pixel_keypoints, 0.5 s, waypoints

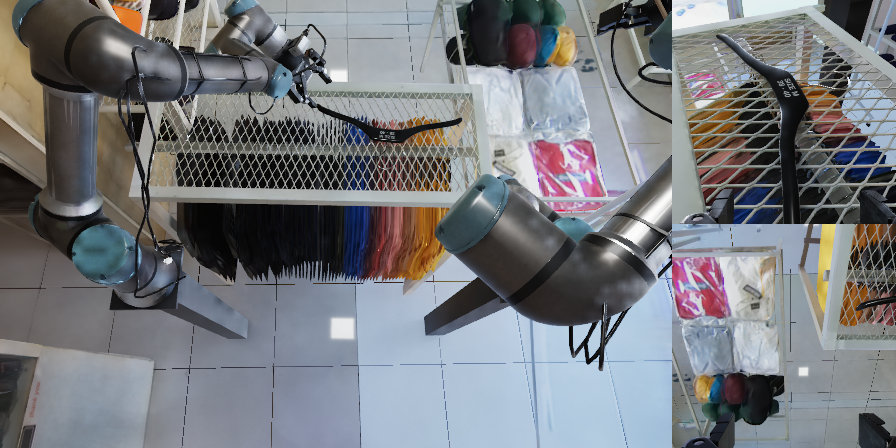R 554 -375 832, 0 -13 99, -100 -1 -1, 87. L -37 -360 1199, 63 53 56, -43 84 -32, 88. Camera 1338, 0 -35 -94

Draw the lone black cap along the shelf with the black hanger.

L464286545487343547497316537
